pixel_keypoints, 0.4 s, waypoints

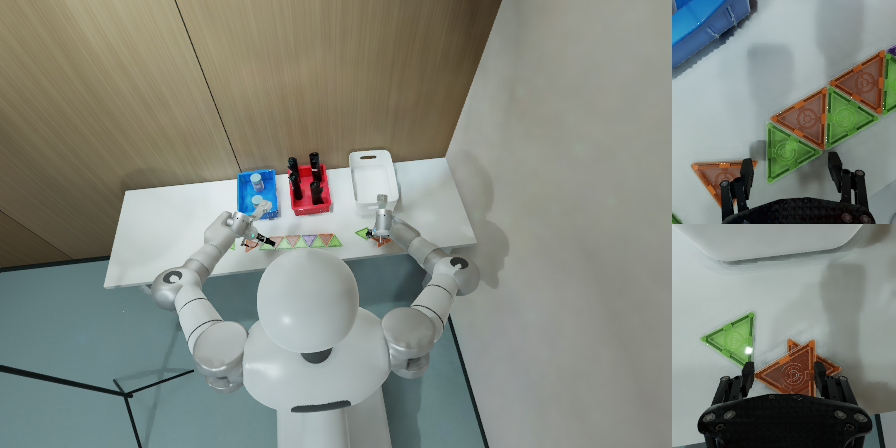R 179 52 1541, 2 23 97, 100 3 -3, 59. L -306 74 1528, 19 28 94, 92 28 -27, 71. Camera 1385, -2 -52 -85

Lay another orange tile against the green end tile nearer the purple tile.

R517505502510510504524517500 L411514495432524503408522493
